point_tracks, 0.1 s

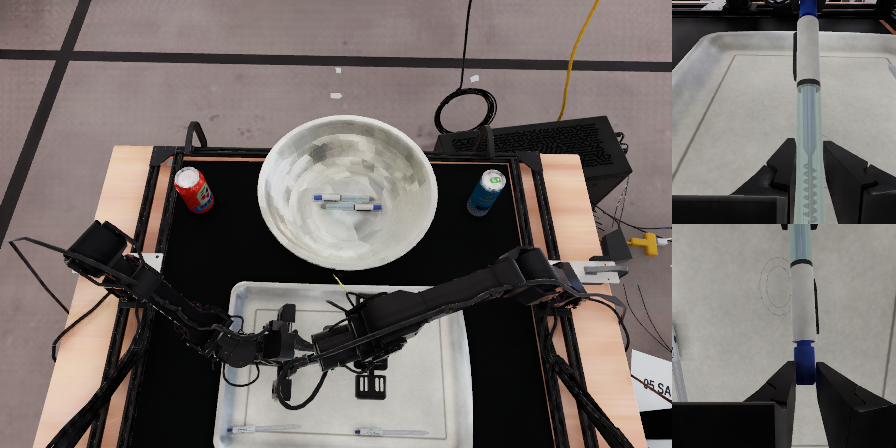R 57 240 881, -7 42 91, 2 -91 42, 11. L -32 260 929, 94 16 30, -2 91 -42, 13. Camera 1024, 0 -43 -90
0: (375.3, 339.1, 0.772)
1: (366.1, 359.8, 0.875)
2: (366.0, 343.2, 0.888)
10: (259.8, 350.2, 0.893)
11: (319.4, 363.6, 0.922)
12: (320.0, 346.3, 0.936)

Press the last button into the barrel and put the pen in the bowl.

0: (372.6, 339.7, 0.775)
1: (363.7, 357.1, 0.880)
2: (363.7, 346.3, 0.888)
10: (259.8, 350.1, 0.893)
11: (319.5, 360.1, 0.925)
12: (319.9, 349.7, 0.933)
